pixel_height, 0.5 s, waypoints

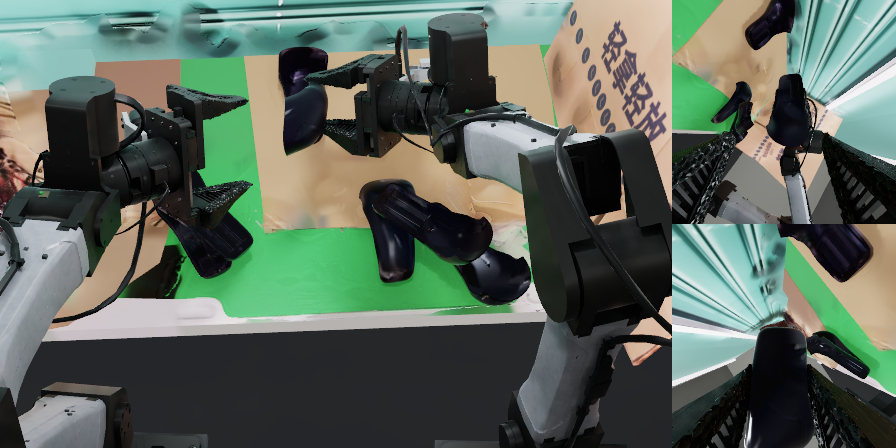R -20 775 622, -89 31 33, 8 83 -56, 53. L -105 737 533, 73 39 56, 1 -83 56, 94. Camera 931, 0 86 51, 100 0 0

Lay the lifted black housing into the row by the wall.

R307104161503495506480 L248141212505506493501
